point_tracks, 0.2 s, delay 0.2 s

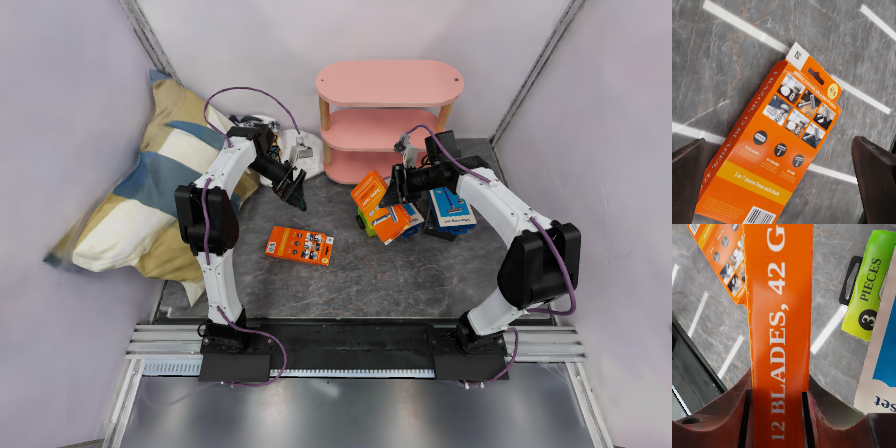R 134 -61 792, -74 11 66, 65 -13 75, 21. L -110 -70 862, 72 42 55, 38 41 -83, 84. Camera 855, -3 -50 -87
0: (427.0, 193.8, 0.712)
1: (381.2, 202.4, 0.776)
2: (389.0, 201.3, 0.807)
10: (264.5, 179.9, 0.797)
11: (304.3, 206.7, 0.819)
12: (294.5, 194.5, 0.906)

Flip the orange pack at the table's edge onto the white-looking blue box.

0: (434.3, 195.2, 0.750)
1: (395.5, 187.1, 0.831)
2: (398.7, 190.6, 0.844)
